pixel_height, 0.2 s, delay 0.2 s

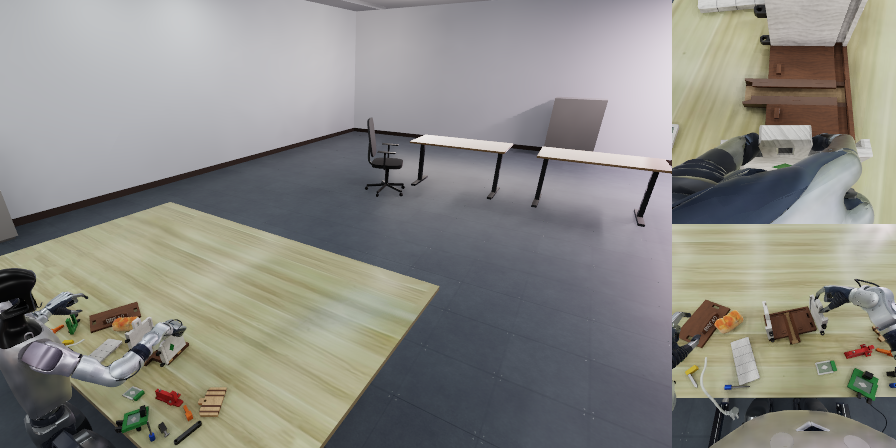R -668 981 1129, -58 79 17, 31 2 95, 34, tips -3 72 135, -1 119 133, -11 81 86, -26 81 86, -39 85 77. L -1023 891 1207, 62 60 50, 23 -75 62, 43, tips -1 70 136, -1 127 135, 12 82 88, 27 82 88, 40 86 79. Camera 1109, 0 41 91, 100 0 0

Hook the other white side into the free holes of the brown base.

R167333131507502515466t500500500 L083305218500500500504t500500500i500499500
